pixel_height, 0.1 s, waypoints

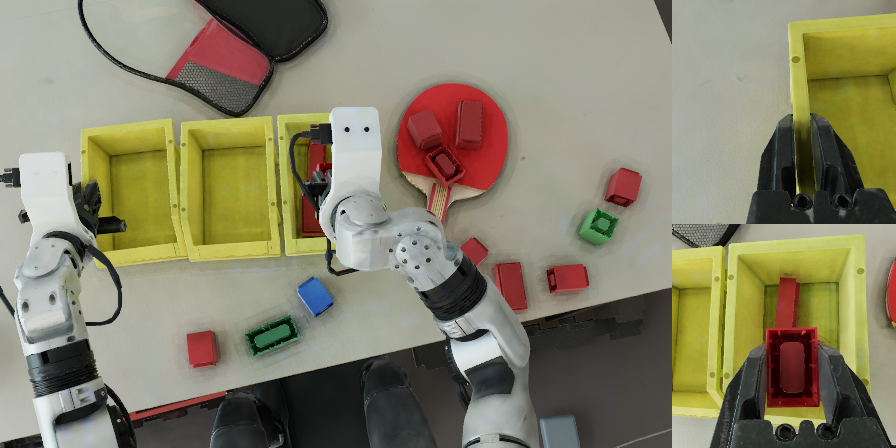R -4 721 254, -20 75 63, 98 18 9, 31. L -314 766 257, -8 60 80, 100 0 10, 11. Camera 838, 0 96 26, 100 0 0

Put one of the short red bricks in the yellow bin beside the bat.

R323180110500501501469 L088187072499500500489
